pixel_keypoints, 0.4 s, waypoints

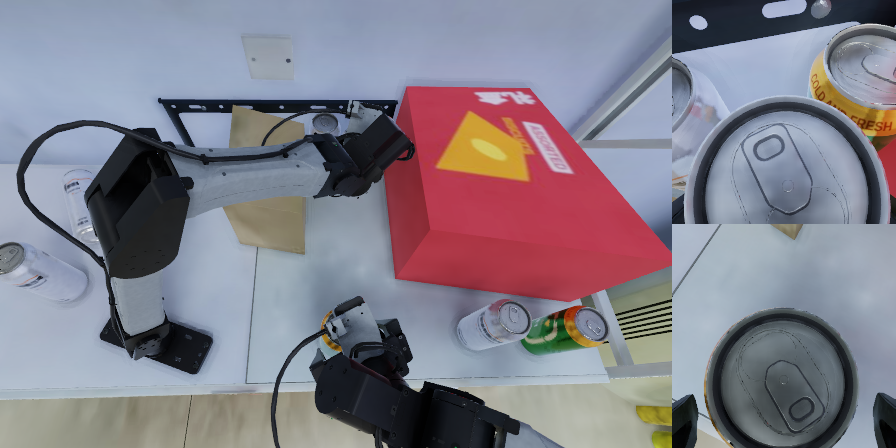R 19 182 526, -31 -17 94, 88 -42 22, 91. L 39 -150 688, 6 -43 90, 99 17 1, 67. Camera 693, 6 -45 -89

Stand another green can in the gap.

R537730548470692526532637538 L514426556523402547502396543
